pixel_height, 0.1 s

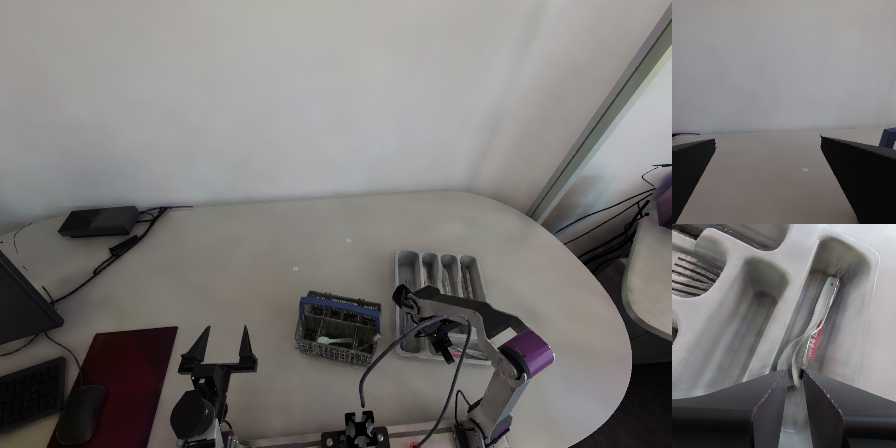R 295 867 302, 48 87 -7, 22 -20 -95, 14. L -269 683 271, -3 -3 100, 100 2 3, 87. Camera 906, -1 75 66, 100 2 0

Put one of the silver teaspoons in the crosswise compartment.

R443344039500500500501
